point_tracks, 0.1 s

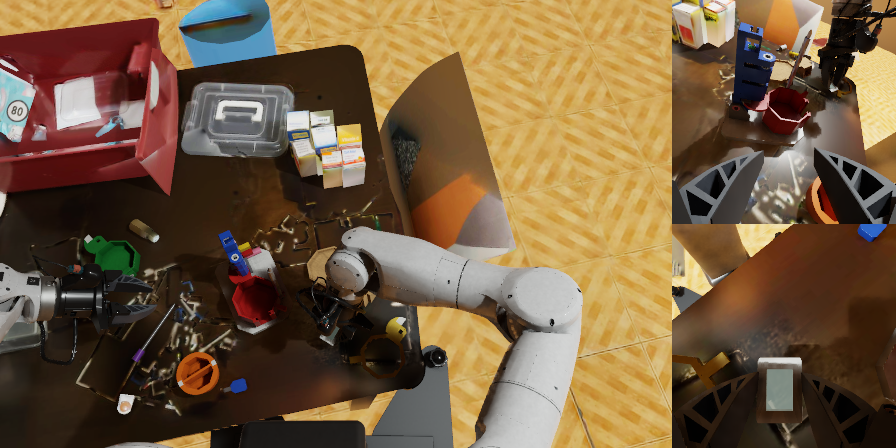R -7 220 1128, -18 66 73, -86 -47 21, 33. L -355 141 1020, 79 8 61, 40 69 -61, 50. Camera 1194, -1 -38 -92
0: (343.9, 297.4, 1.040)
1: (343.8, 335.8, 1.123)
2: (322.1, 322.9, 1.134)
10: (79.7, 298.6, 0.946)
11: (151.6, 313.1, 0.998)
12: (144.7, 284.6, 1.041)

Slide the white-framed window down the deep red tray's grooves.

0: (338.5, 293.3, 1.030)
1: (328.5, 328.7, 1.114)
2: (320.6, 323.3, 1.118)
10: (79.7, 298.7, 0.946)
11: (151.6, 313.1, 0.999)
12: (144.7, 284.7, 1.041)
